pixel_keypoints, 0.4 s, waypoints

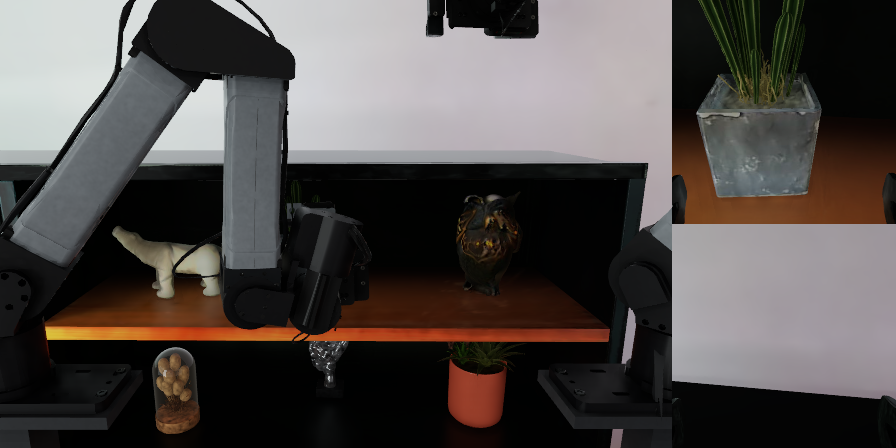R 180 -275 681, -12 0 99, 99 -2 12, 98. L -33 60 699, -5 -16 99, 100 -5 5, 98. Camera 494, 0 -98 -22

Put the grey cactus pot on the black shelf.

R667150500587207500667211500 L474607497514565500430572494
